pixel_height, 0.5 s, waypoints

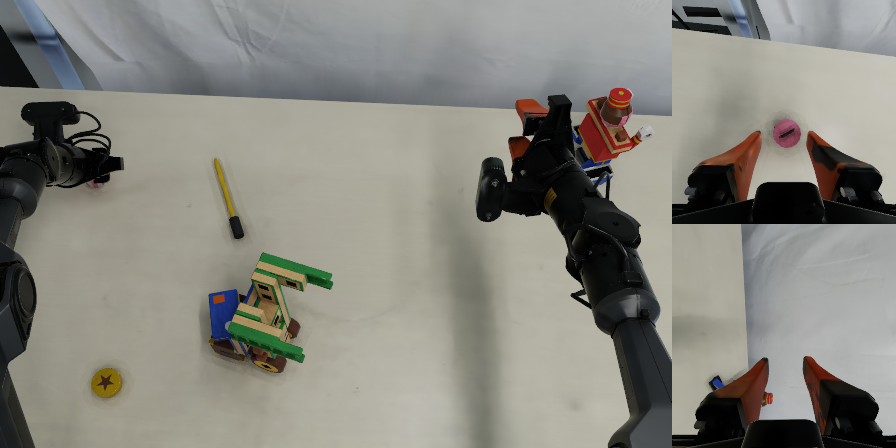R 235 691 494, -16 35 92, 1 -93 36, 47. L -418 935 588, -6 86 51, 100 2 8, 60. Camera 989, 0 89 46, 100 0 0

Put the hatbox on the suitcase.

R522127297500499500499 L091171030498501500499
